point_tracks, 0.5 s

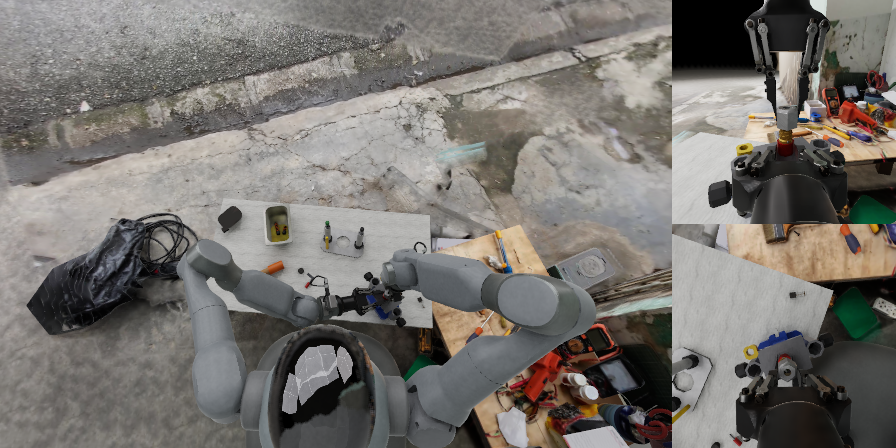R 174 231 1148, -2 39 92, 24 89 -38, 28. L 174 251 1202, 94 -10 34, 23 89 -38, 26. Camera 1553, 1 -39 -92
0: (394.5, 285.2, 1.038)
1: (386.1, 286.7, 1.157)
2: (390.4, 300.6, 1.139)
10: (354.5, 302.4, 1.161)
11: (388.1, 302.8, 1.193)
12: (384.3, 289.9, 1.210)

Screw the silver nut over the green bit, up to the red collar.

0: (394.0, 284.7, 1.045)
1: (386.2, 286.8, 1.164)
2: (390.2, 299.6, 1.147)
10: (354.5, 302.4, 1.161)
11: (387.1, 299.2, 1.198)
12: (385.4, 293.4, 1.205)
